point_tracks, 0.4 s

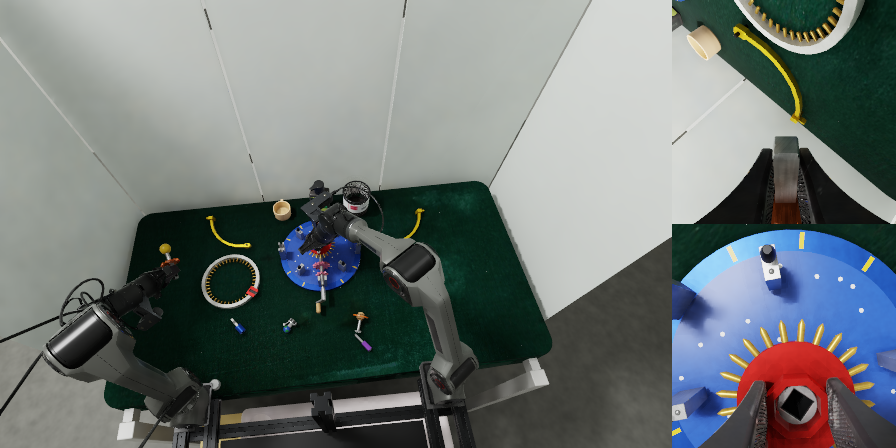R -51 48 1104, -21 28 94, 75 -56 34, 33. L -444 130 1005, 37 -33 87, -72 49 49, 12. Camera 1051, -1 -53 -85
0: (326.4, 229.3, 0.991)
1: (311.9, 245.3, 1.095)
2: (325.5, 235.1, 1.113)
10: (135.4, 293.4, 0.900)
11: (169.6, 274.1, 1.012)
12: (175.6, 269.2, 0.997)

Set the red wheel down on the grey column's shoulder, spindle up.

0: (327.1, 229.8, 0.997)
1: (314.0, 244.8, 1.102)
2: (324.8, 236.7, 1.116)
10: (135.4, 293.4, 0.900)
11: (170.7, 273.3, 1.010)
12: (174.6, 270.1, 1.000)
